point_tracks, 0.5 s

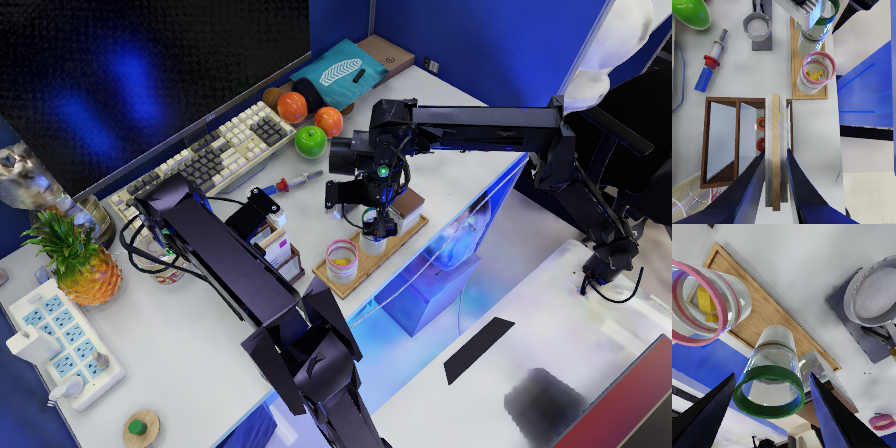R 79 -4 819, -1 57 82, 1 -82 57, 73. L -135 52 715, 36 19 91, 70 60 -40, 20. Camera 766, 0 -56 -83
0: (381.8, 182.8, 0.720)
1: (376.9, 242.0, 0.793)
2: (375.0, 203.5, 0.845)
10: (214.2, 244.0, 0.605)
11: (265.0, 261.7, 0.707)
12: (250.6, 247.3, 0.723)

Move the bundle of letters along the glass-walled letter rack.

0: (396.1, 155.8, 0.685)
1: (386.9, 220.4, 0.757)
2: (384.7, 181.3, 0.810)
10: (225.7, 251.4, 0.570)
11: (265.9, 257.5, 0.684)
12: (258.1, 249.0, 0.688)
